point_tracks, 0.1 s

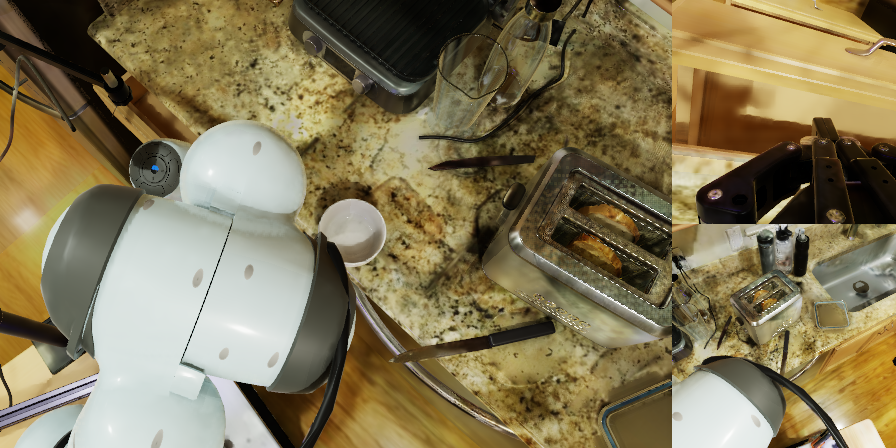R -201 -71 1100, 4 -1 100, -88 -47 3, 1. Camera 1018, 0 -28 -96
0: (203.0, 179.1, 0.980)
1: (225.6, 185.9, 1.099)
2: (215.2, 180.2, 1.100)

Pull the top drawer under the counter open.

0: (203.8, 179.5, 0.980)
1: (226.7, 186.1, 1.100)
2: (216.5, 180.7, 1.100)
